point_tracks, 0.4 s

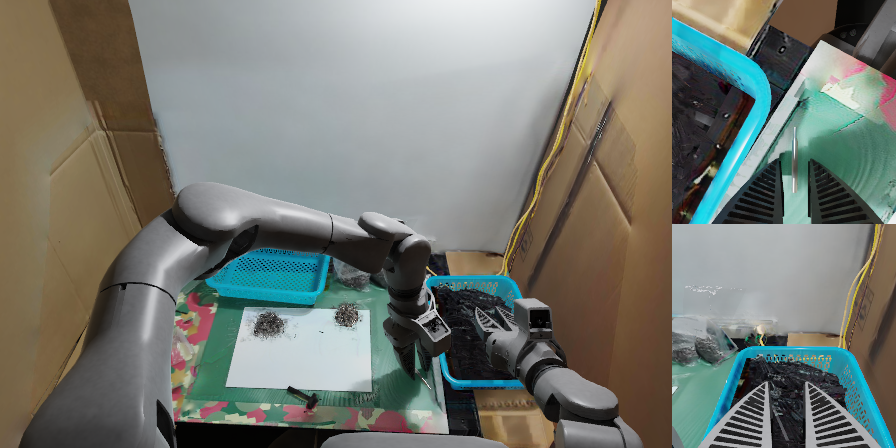R 304 180 926, -5 -21 98, 100 -2 5, 31. L 170 302 970, 18 79 59, -86 42 -30, 25. Camera 878, 0 -76 -65
0: (514.5, 342.1, 0.809)
1: (476.4, 314.9, 0.925)
2: (501.5, 314.1, 0.927)
10: (413.0, 331.1, 0.900)
11: (409.0, 374.5, 0.963)
12: (426.4, 363.4, 0.977)

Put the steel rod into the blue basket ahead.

0: (514.2, 341.5, 0.807)
1: (475.8, 314.3, 0.923)
2: (501.4, 313.5, 0.925)
10: (413.1, 331.1, 0.900)
11: (409.1, 374.4, 0.964)
12: (426.3, 363.5, 0.977)
